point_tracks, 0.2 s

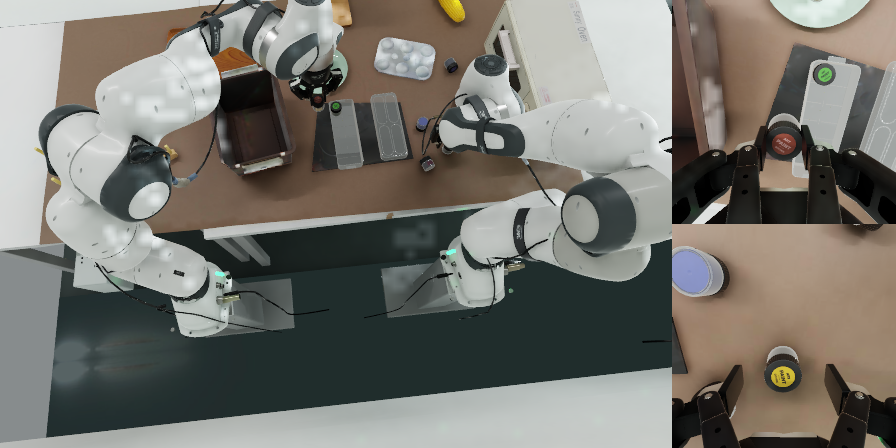R 341 -239 1162, 1 29 96, 99 -12 2, 77. L -50 -339 1057, 1 26 96, 96 -27 7, 34. Camera 1086, -1 -28 -96
0: (462.7, 121.9, 1.047)
1: (434.6, 145.5, 1.161)
2: (466.8, 141.7, 1.163)
10: (315.1, 70.3, 0.941)
11: (327.2, 96.4, 1.059)
12: (308.0, 101.3, 1.055)

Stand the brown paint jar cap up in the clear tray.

0: (462.5, 122.4, 1.046)
1: (434.4, 146.0, 1.160)
2: (466.6, 142.1, 1.162)
10: (332.7, 73.6, 0.973)
11: (336.9, 100.8, 1.089)
12: (329.9, 102.2, 1.088)
